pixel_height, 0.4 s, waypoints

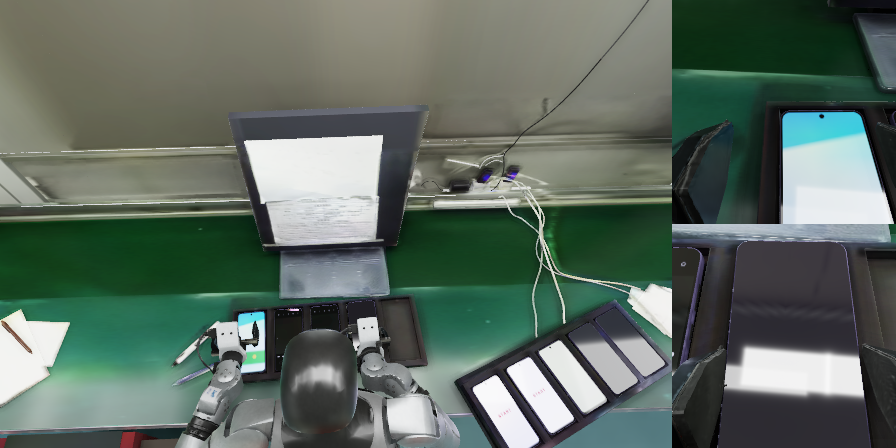R 60 1055 363, -8 63 78, 99 -2 12, 76. L -266 1011 365, -8 42 91, 100 0 9, 79. Camera 1086, -1 83 56, 100 2 0

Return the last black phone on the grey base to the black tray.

R365332028496500499459 L238326076499500500501
